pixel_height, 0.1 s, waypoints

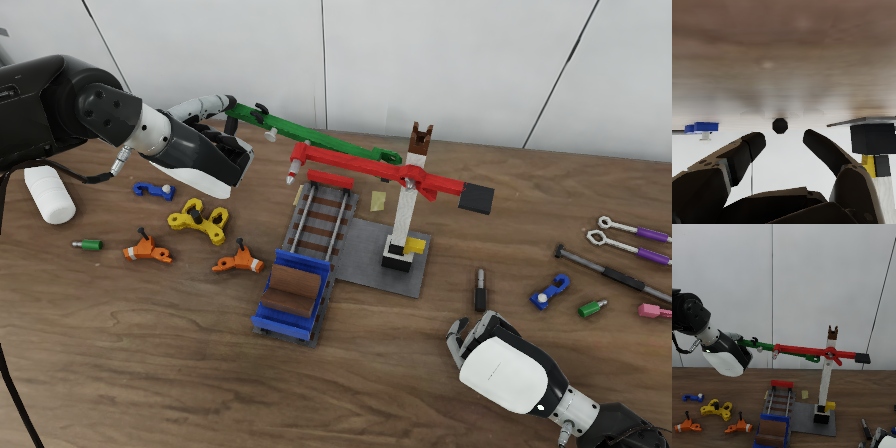R 202 736 224, 10 48 87, -99 -3 13, 31, tips -9 129 179, -6 181 173, -12 129 110, -34 125 105, -51 127 109. L -138 536 452, 35 7 93, -1 100 -7, 13, tips 50 140 168, 46 174 162, 41 132 105, 62 128 97, 78 128 96. Camera 759, -1 88 47, 100 1 0

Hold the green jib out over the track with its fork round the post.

R481324028502501500504t500500500i500500500 L234110223500500500487t500499500i500500500
